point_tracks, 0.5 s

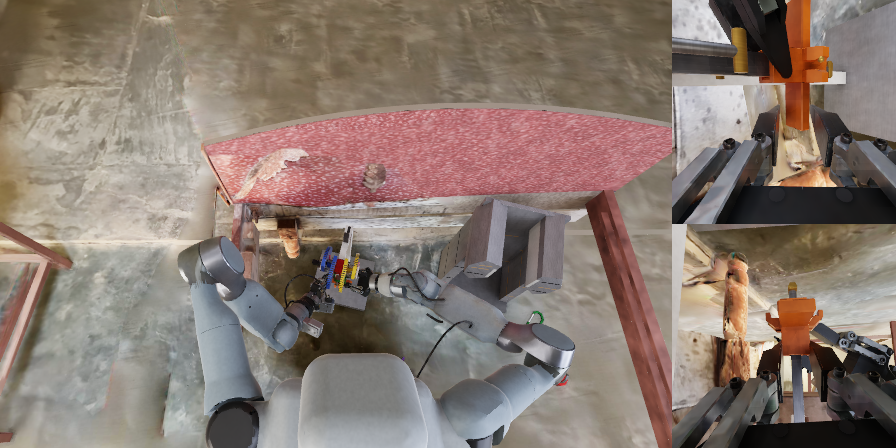R 11 186 1325, -84 0 55, -25 89 -38, 22. L -24 184 1350, 45 -44 78, -15 82 55, 26. Camera 1549, 0 -40 -91
0: (371.0, 282.4, 1.259)
1: (340.9, 273.6, 1.332)
2: (337.9, 285.3, 1.317)
10: (311.8, 298.2, 1.256)
11: (328.1, 282.6, 1.363)
12: (330.0, 272.5, 1.337)

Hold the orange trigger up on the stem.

0: (371.0, 282.5, 1.259)
1: (340.1, 276.7, 1.328)
2: (338.6, 282.3, 1.321)
10: (312.0, 298.7, 1.256)
11: (328.6, 281.5, 1.358)
12: (329.9, 274.4, 1.341)
